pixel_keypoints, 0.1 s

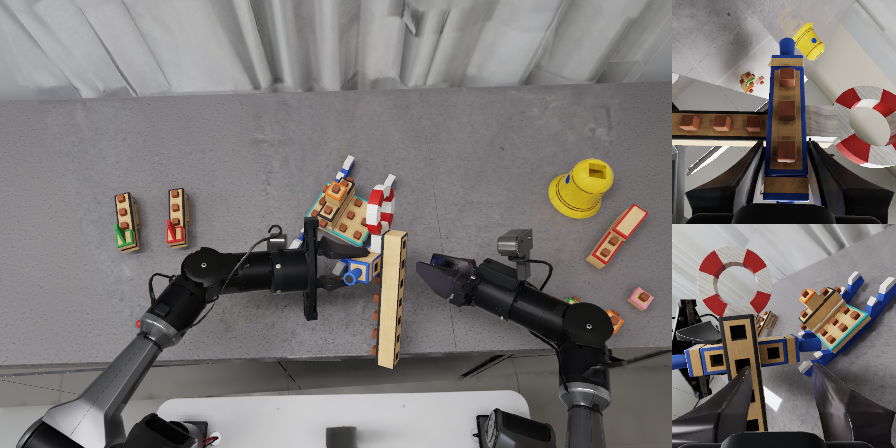R 148 65 736, -79 -36 50, 57 -14 81, 49. L 39 62 715, 95 -6 30, 2 -96 -27, 31. Camera 888, -2 -42 -91

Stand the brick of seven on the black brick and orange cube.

R659604505574576501594548501 L440566486517538497517555491
